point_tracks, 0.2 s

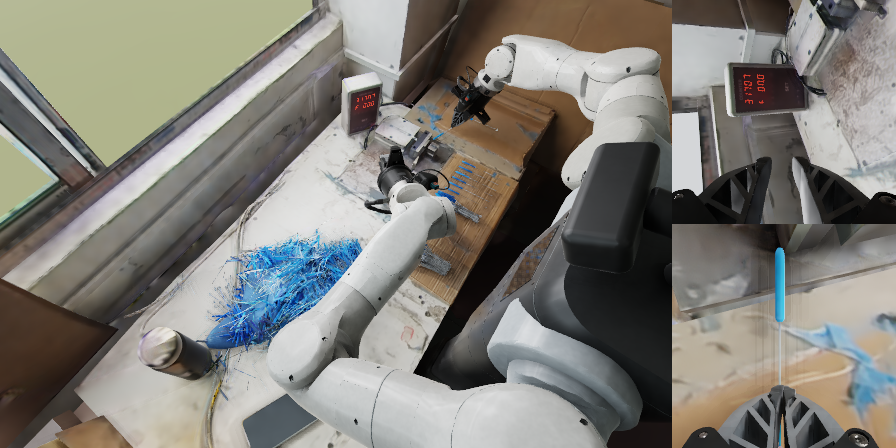R 385 -320 1106, -27 46 85, -60 -77 22, 0. L 110 -150 825, -18 -56 81, 8 81 58, 15. Camera 833, 0 -50 -87
0: (478.6, 96.1, 1.004)
1: (457.6, 127.1, 1.104)
2: (453.2, 122.6, 1.108)
10: (397.6, 185.0, 0.728)
11: (381.5, 168.3, 0.836)
12: (381.5, 154.9, 0.815)

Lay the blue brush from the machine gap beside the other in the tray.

0: (484.2, 96.2, 1.002)
1: (462.6, 126.9, 1.103)
2: (458.9, 122.3, 1.108)
10: (397.5, 185.0, 0.728)
11: (381.5, 168.4, 0.836)
12: (381.5, 154.8, 0.815)
